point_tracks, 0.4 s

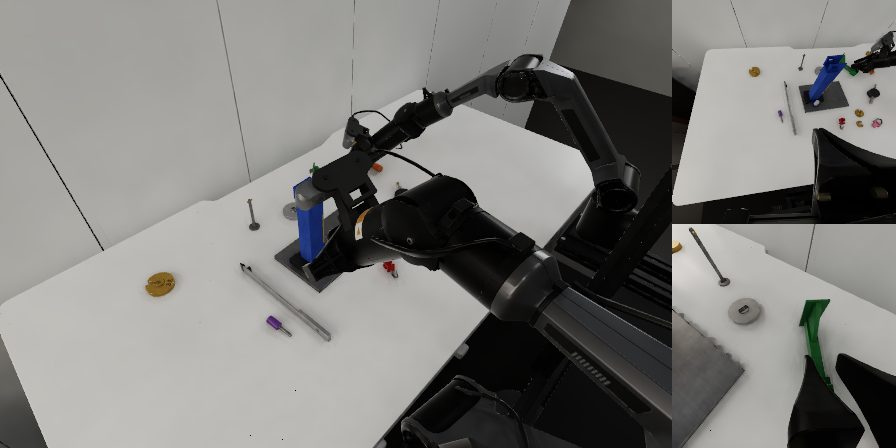R 19 -138 1058, -70 45 55, 11 -70 71, 29. L -2 33 534, -40 19 90, 77 -47 44, 0. Camera 686, 0 -72 -69
0: (378.4, 145.4, 0.992)
1: (342.3, 176.8, 1.041)
2: (344.1, 165.2, 1.076)
10: (379.6, 233.7, 0.427)
11: (340.0, 245.4, 0.539)
12: (328.3, 253.0, 0.530)

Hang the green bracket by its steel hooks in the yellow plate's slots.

0: (375.3, 148.3, 1.005)
1: (339.7, 179.6, 1.051)
2: (341.2, 168.1, 1.086)
10: (379.5, 233.7, 0.427)
11: (339.9, 245.4, 0.539)
12: (328.2, 252.9, 0.530)
